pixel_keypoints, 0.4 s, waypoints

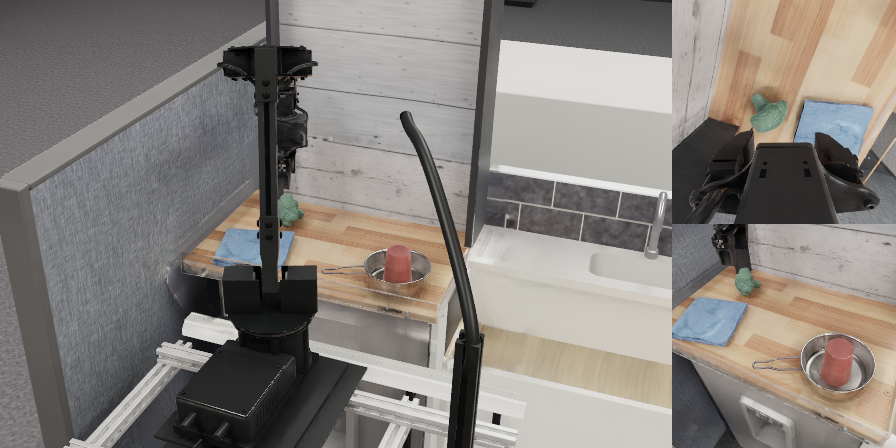R -79 -78 1359, 0 89 46, -3 46 -89, 56. Camera 678, 0 -88 -48

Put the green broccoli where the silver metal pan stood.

R448315499452409501448441498
